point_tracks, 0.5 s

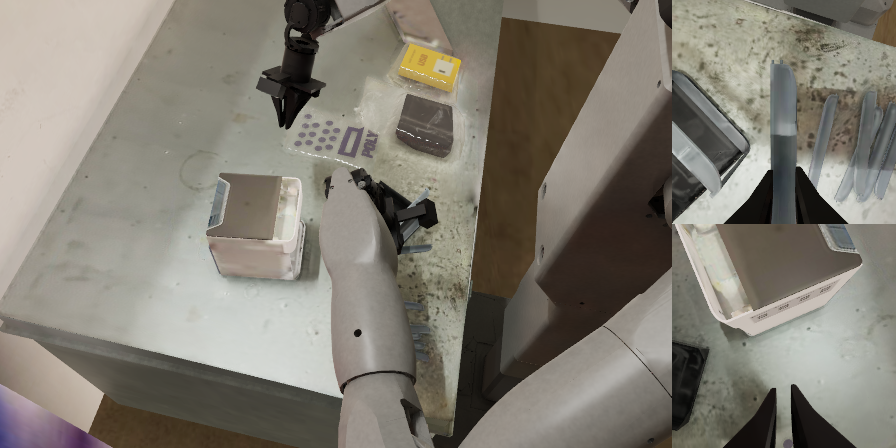R -97 -197 1086, -23 83 51, -89 -40 24, 9. L 108 46 1051, 40 47 79, 6 85 -53, 14. Camera 1058, 0 -52 -85
0: (298.3, 61.4, 1.025)
1: (292.4, 124.8, 1.082)
2: (279.3, 119.4, 1.089)
10: (371.0, 217.9, 0.957)
11: (394.8, 256.3, 1.042)
12: (392.7, 240.6, 1.060)

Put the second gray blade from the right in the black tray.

0: (298.3, 61.4, 1.025)
1: (292.5, 124.9, 1.082)
2: (279.1, 119.5, 1.089)
10: (363.4, 185.0, 0.986)
11: (387.5, 219.4, 1.078)
12: (385.5, 210.8, 1.088)
